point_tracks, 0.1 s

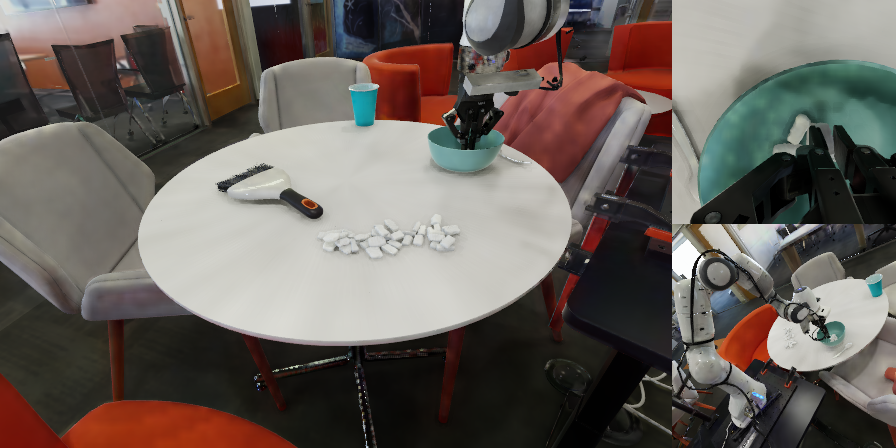R 305 -175 808, 8 83 55, -99 11 -2, 13. Camera 371, -7 -83 -55
0: (475.2, 94.5, 0.742)
1: (474.9, 147.5, 0.808)
2: (460.9, 149.0, 0.808)

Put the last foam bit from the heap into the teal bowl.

0: (472.6, 98.1, 0.748)
1: (469.3, 150.8, 0.814)
2: (460.8, 151.6, 0.814)
